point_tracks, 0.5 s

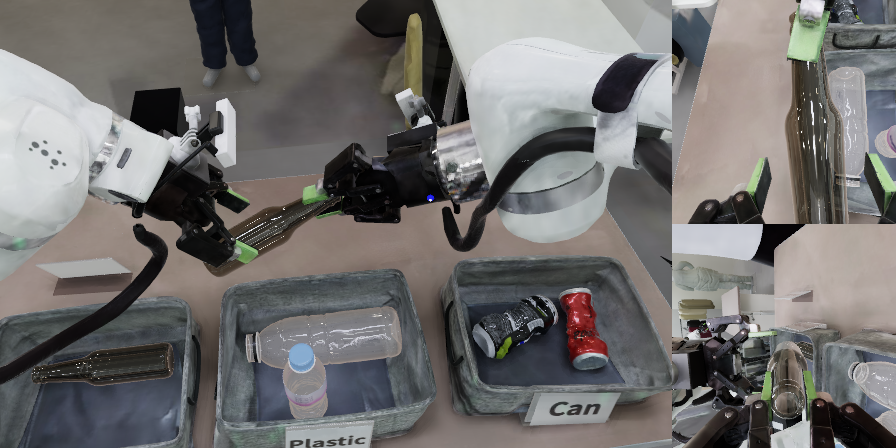R -22 -28 653, -88 21 42, 47 51 73, 29. L -113 10 665, 63 40 67, 23 73 -65, 82. Camera 748, 0 -66 -75
0: (407.4, 178.0, 0.603)
1: (308.6, 191.0, 0.636)
2: (327.5, 211.7, 0.671)
10: (169.0, 190.5, 0.585)
11: (252.8, 262.2, 0.632)
12: (243.6, 203.6, 0.698)

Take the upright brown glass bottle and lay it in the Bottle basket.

0: (407.4, 178.1, 0.603)
1: (314.3, 197.3, 0.646)
2: (322.2, 205.9, 0.661)
10: (180.4, 196.1, 0.595)
11: (259.9, 253.4, 0.655)
12: (253.9, 218.2, 0.695)
